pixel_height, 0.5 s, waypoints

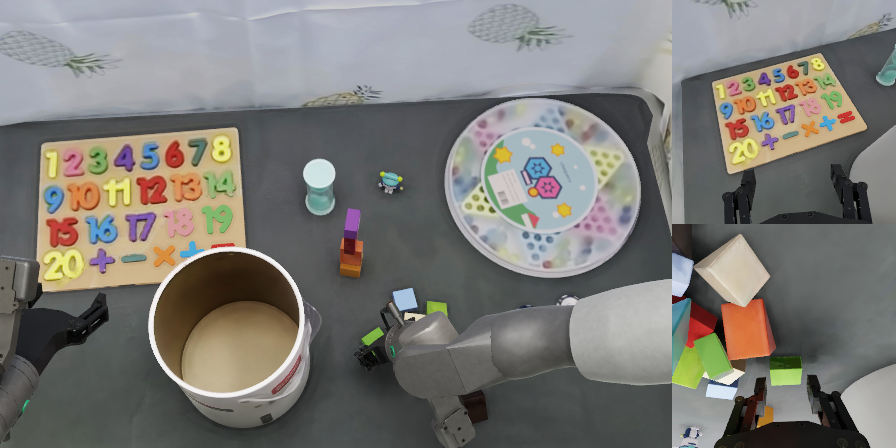R 59 1116 285, -21 94 29, -81 0 -58, 38. L -319 953 298, 13 61 78, 99 0 -17, 72. Camera 1149, 0 92 38, 100 0 0

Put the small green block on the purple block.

R378343018500502501499
